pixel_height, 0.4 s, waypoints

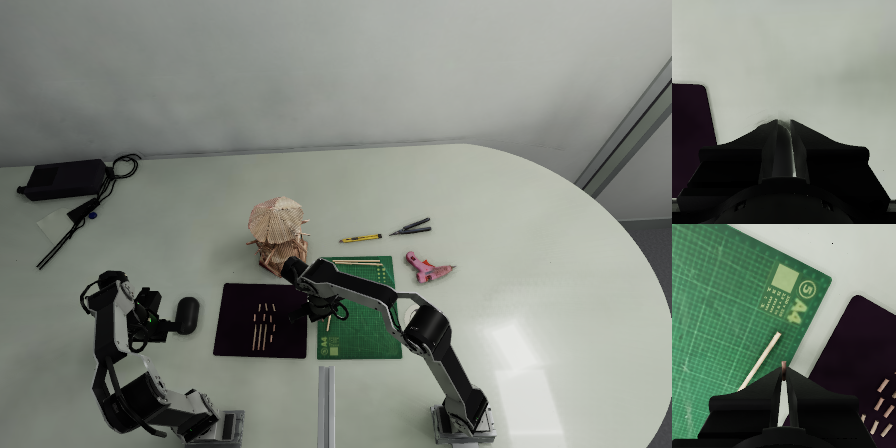R -59 958 356, -4 100 1, -91 -3 -42, 3. L -454 919 287, 0 100 -1, -100 0 0, 12. Camera 1015, -2 83 56, 100 2 0

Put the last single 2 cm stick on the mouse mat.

R284337050499534503497 L161339095500500500501
